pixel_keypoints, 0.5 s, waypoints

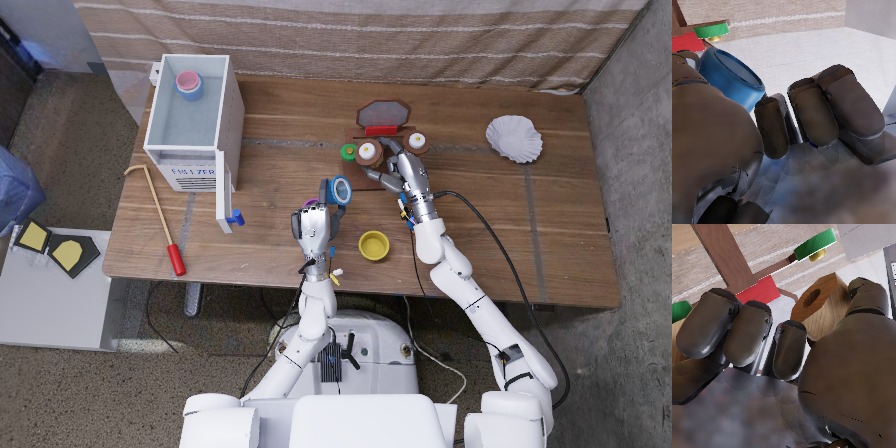R 92 -170 1140, -81 -32 48, -43 89 -13, 56, tips -55 -132 234, -56 -200 235, -22 -142 136, 2 -144 130, 17 -149 127. L -10 -76 1129, 18 -64 74, -56 -69 -46, 59, tips -78 136 216, -80 209 217, -40 149 120, -16 154 117, 1 158 112. Camera 1221, 1 -38 -93

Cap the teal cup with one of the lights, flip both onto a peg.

R581423461549396484541426495t500501500i500500500m500500500l500500500 L490502501491443504505469498t500500500i500500500l500500500
